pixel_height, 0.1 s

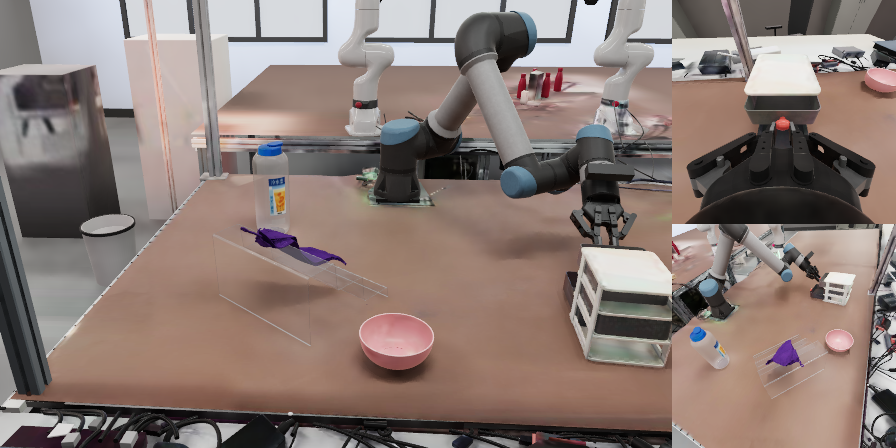R 562 501 1034, -13 61 -78, -99 0 17, 19. Camera 632, 0 40 92, 100 0 0

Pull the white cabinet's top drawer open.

R602242129501500500481
